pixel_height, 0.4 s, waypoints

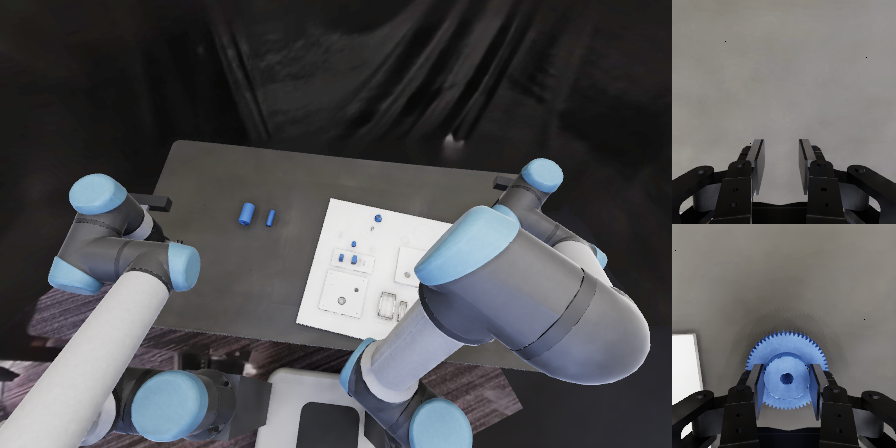R 443 899 418, 0 100 0, 96 0 -27, 31. L -396 812 309, 1 100 0, 100 -1 -10, 25. Camera 951, 2 90 44, 100 -2 0

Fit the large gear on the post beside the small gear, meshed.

R446223061500499501469 L167255140500500500499
